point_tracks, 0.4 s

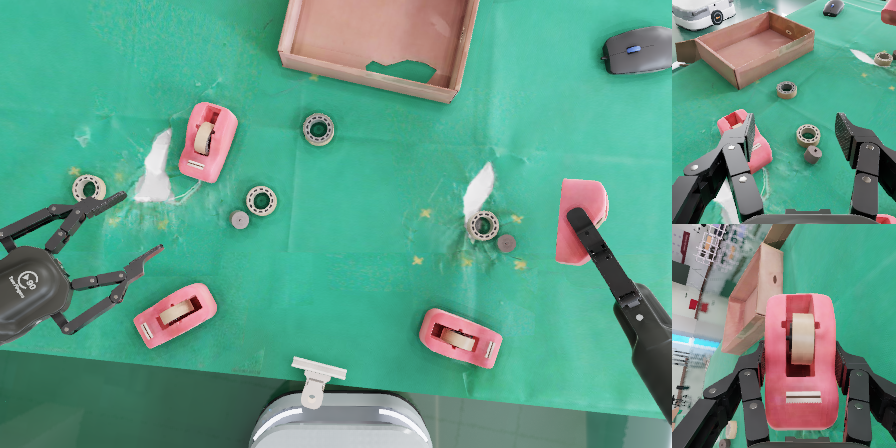R 298 -4 623, -36 -85 39, 52 16 84, 52. L -211 0 542, 77 -52 37, 57 82 -3, 64. Camera 709, -1 -5 -100
0: (638.0, 310.8, 0.577)
1: (576.3, 215.8, 0.593)
2: (583.6, 225.4, 0.653)
10: (25.0, 288.1, 0.497)
11: (159.6, 256.7, 0.541)
12: (115.6, 191.8, 0.543)

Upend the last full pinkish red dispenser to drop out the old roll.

0: (615.4, 323.2, 0.590)
1: (578.8, 222.2, 0.599)
2: (552.3, 238.1, 0.649)
10: (25.0, 288.1, 0.497)
11: (160.0, 257.2, 0.541)
12: (115.3, 191.3, 0.543)
